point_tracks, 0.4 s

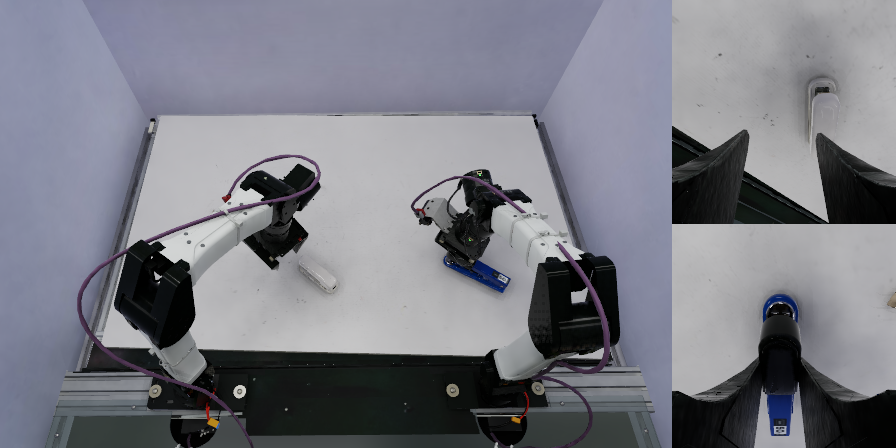R 291 73 990, -18 35 92, 54 -75 39, 30. L -116 69 938, -19 34 92, 69 -62 37, 54. Camera 951, -1 -51 -86
0: (488.8, 239.3, 0.880)
1: (457.6, 264.1, 0.981)
2: (466.7, 247.4, 1.000)
10: (287.6, 238.6, 0.827)
11: (295.1, 244.8, 0.951)
12: (270.2, 266.8, 0.924)

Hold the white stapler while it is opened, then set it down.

0: (479.4, 241.5, 0.898)
1: (453.5, 263.9, 1.001)
2: (457.2, 257.4, 1.010)
10: (287.6, 238.6, 0.827)
11: (295.1, 244.9, 0.951)
12: (270.1, 266.9, 0.924)
